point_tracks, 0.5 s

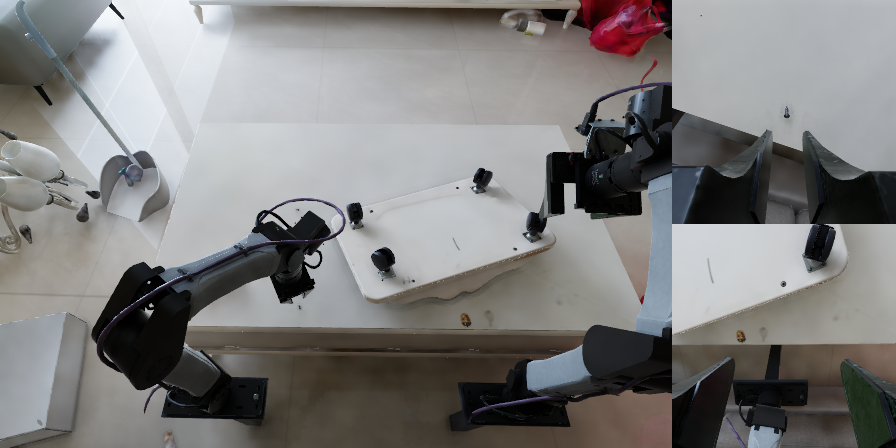R 418 -23 662, 2 10 100, 100 3 -2, 87. L -92 162 843, -8 36 93, 91 -36 22, 25. Camera 849, -1 -54 -84
0: (619.1, 200.3, 0.543)
1: (539.2, 210.2, 0.663)
2: (599.8, 211.7, 0.661)
10: (294.4, 284.3, 0.731)
11: (304.8, 291.1, 0.847)
12: (286.4, 299.1, 0.838)

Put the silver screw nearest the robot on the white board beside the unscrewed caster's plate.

10: (295.7, 287.4, 0.738)
11: (305.1, 295.2, 0.853)
12: (287.2, 303.0, 0.843)
